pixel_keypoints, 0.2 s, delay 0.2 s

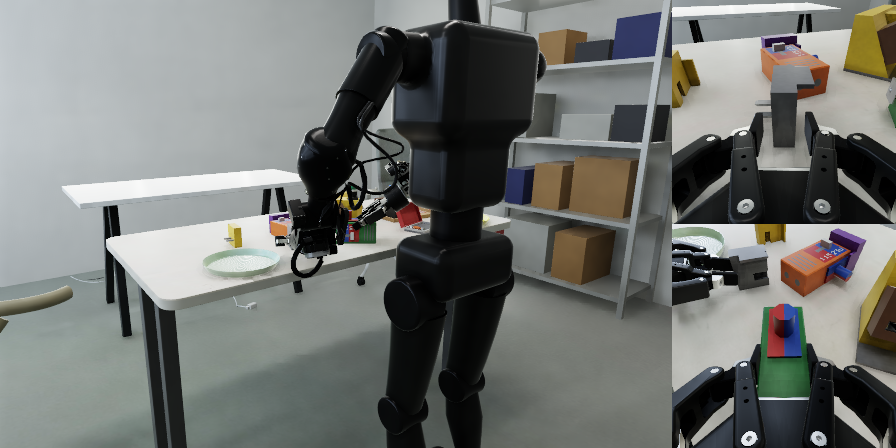R 59 0 1351, -82 55 14, 1 -23 97, 45. L -111 42 1268, -27 2 96, 96 -6 27, 41. Camera 369, 0 -97 -23

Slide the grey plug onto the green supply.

R554466500520501516520499484 L469523502469521501450524502
